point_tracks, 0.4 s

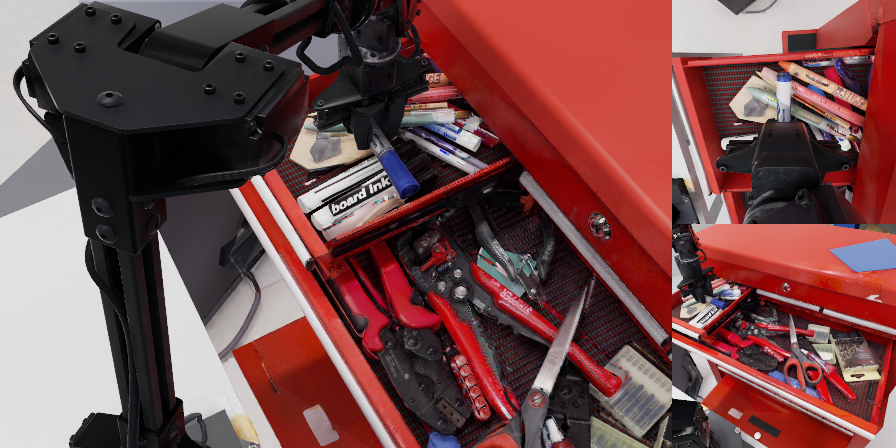R 30 -79 679, 1 55 84, 90 -37 23, 14. Camera 601, 0 -56 -83
0: (377.3, 15.2, 0.578)
1: (353.4, 134.5, 0.675)
2: (391.2, 120.0, 0.683)

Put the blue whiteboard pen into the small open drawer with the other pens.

0: (376.8, 15.1, 0.578)
1: (347.1, 136.6, 0.673)
2: (396.6, 117.7, 0.684)
